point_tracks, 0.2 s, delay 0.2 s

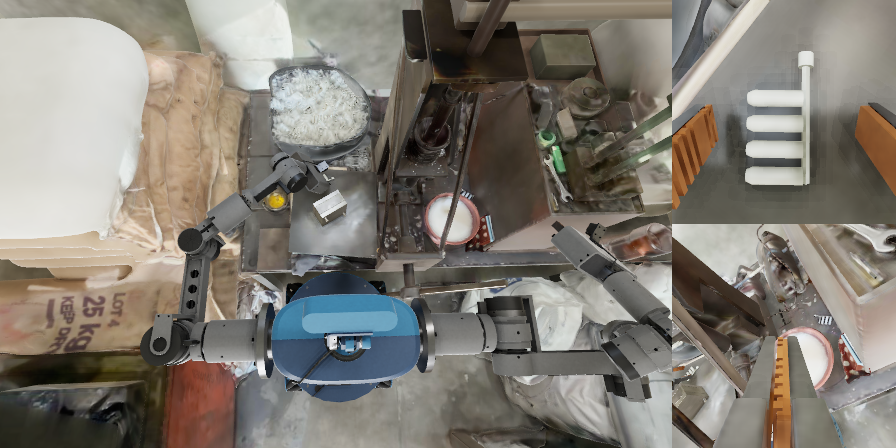R 494 7 754, -6 -56 83, 85 41 34, 0. L -48 -163 1199, 37 2 93, 56 79 -24, 57. Camera 1223, 1 -30 -96
0: (596.8, 262.7, 0.655)
1: (556.2, 225.5, 0.751)
2: (561.8, 229.1, 0.758)
10: (307.2, 172.3, 1.087)
11: (328.5, 186.2, 1.189)
12: (316.4, 169.5, 1.208)

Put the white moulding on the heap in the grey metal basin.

0: (596.7, 262.7, 0.655)
1: (556.2, 225.5, 0.751)
2: (561.9, 229.1, 0.758)
10: (307.5, 174.5, 1.101)
11: (328.6, 188.1, 1.204)
12: (316.5, 171.5, 1.222)
